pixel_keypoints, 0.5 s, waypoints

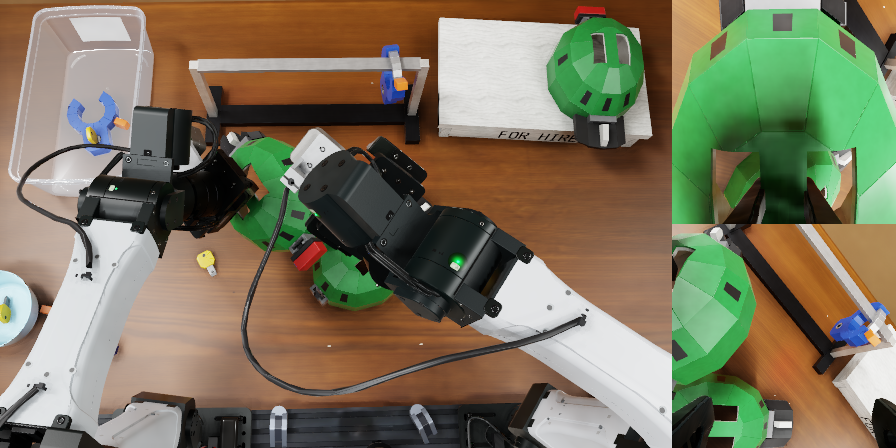R 19 -52 653, -19 -44 88, 64 -73 -23, 77. L -124 -45 774, 41 -11 91, 66 -65 -37, 18. Camera 894, 0 -31 -95

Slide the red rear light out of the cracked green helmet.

R525591551496547554530445519 L372431477440403468436422462
